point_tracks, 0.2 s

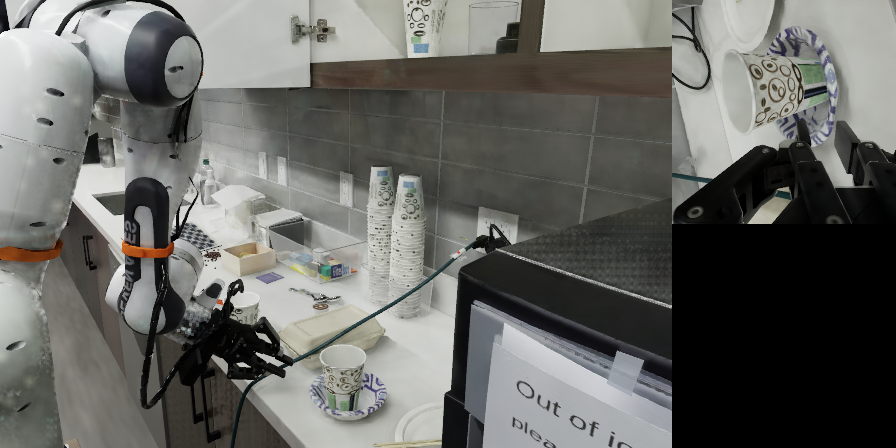R -100 271 975, 84 49 24, -53 83 19, 26. Camera 626, 0 -96 -27
0: (227.3, 338.8, 0.946)
1: (289.6, 356.7, 0.970)
2: (277.3, 375.4, 0.979)

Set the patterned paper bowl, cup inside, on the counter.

0: (225.8, 338.1, 0.947)
1: (287.8, 357.0, 0.971)
2: (275.1, 375.8, 0.979)
